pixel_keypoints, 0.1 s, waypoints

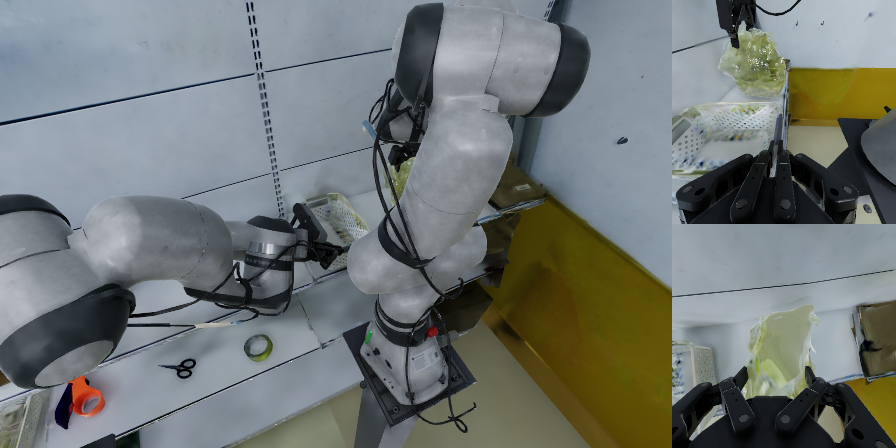R 228 -173 1111, 0 48 88, 97 -23 12, 89. L 4 72 992, 71 12 69, 47 65 -60, 10. Camera 874, 0 -68 -73

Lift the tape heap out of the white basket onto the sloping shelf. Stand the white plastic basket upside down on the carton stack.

R588354453562404457597393458 L451520420491530429487523424
